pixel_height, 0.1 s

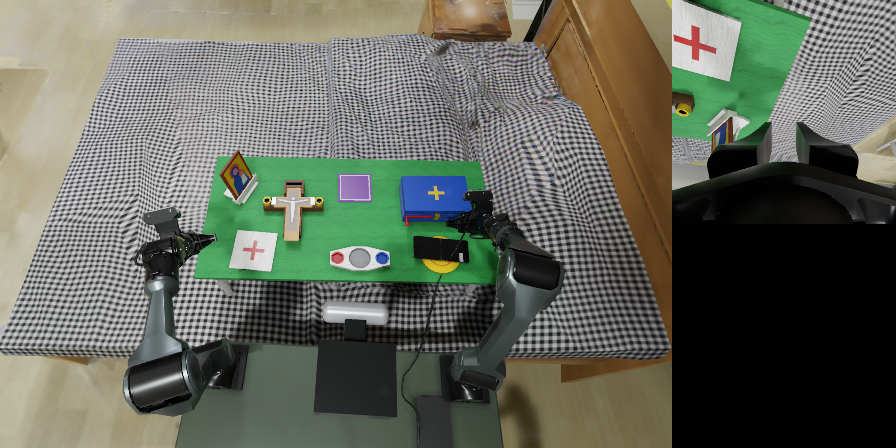R 405 1019 564, 0 82 57, -100 -1 0, 34. L -356 887 418, -16 85 50, -96 0 -29, 21. Camera 1347, 1 88 47, 100 -2 0

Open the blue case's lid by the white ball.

R466220329501499499495 L187244460500500500501
